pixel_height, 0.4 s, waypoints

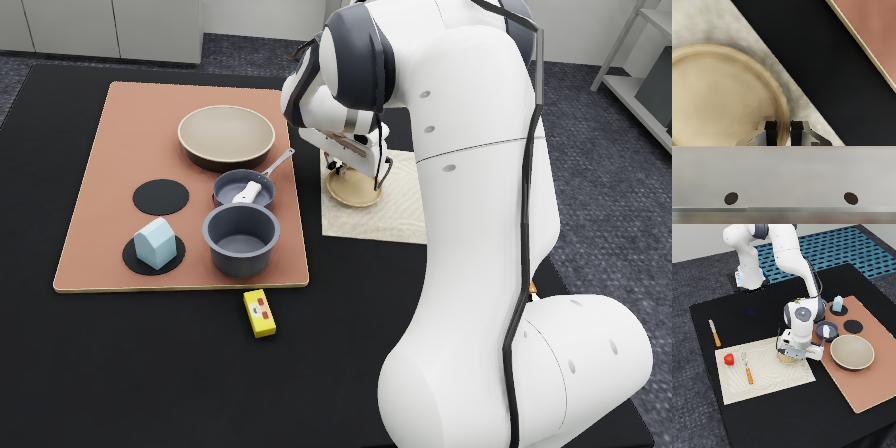R 104 696 897, -1 100 0, -80 -1 60, 11. Camera 727, 10 69 72, 99 -15 0

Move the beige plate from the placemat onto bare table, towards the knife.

R346164058500504499489
